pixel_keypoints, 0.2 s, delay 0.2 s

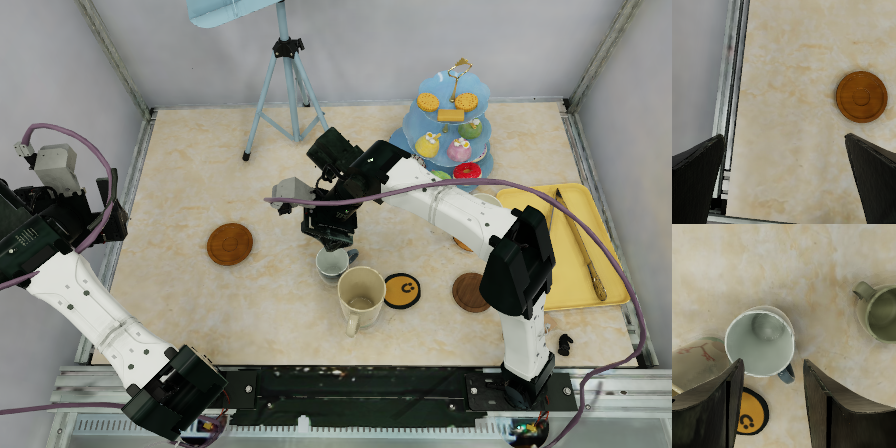R -17 26 900, -50 48 72, -3 -84 54, 42. L -406 -9 780, -4 -41 91, 100 -10 0, 89. Camera 950, -4 -49 -87

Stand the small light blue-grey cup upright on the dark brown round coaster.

R524479524493542526493498526 L228540500296487500229496500
